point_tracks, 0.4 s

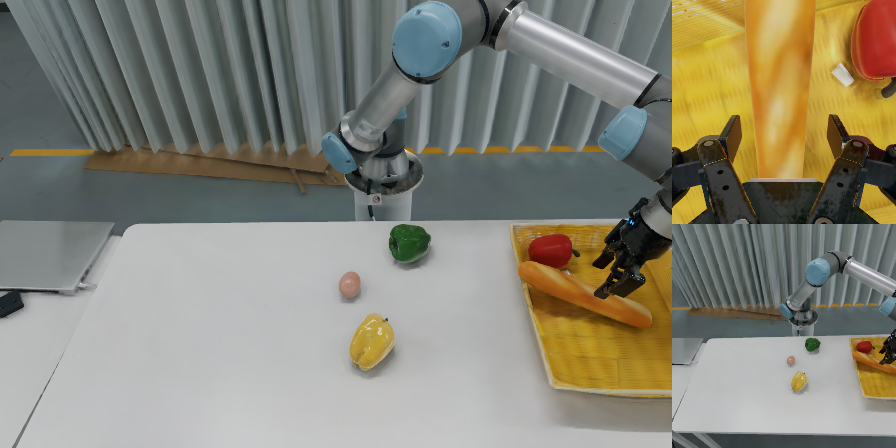R 492 103 883, -19 64 75, 33 -68 66, 70. Camera 824, -6 -71 -70
0: (642.8, 240.3, 0.793)
1: (600.4, 298.1, 0.853)
2: (598.6, 261.9, 0.912)

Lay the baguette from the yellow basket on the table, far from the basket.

0: (626.7, 253.9, 0.824)
1: (586.8, 308.7, 0.885)
2: (586.0, 272.9, 0.944)
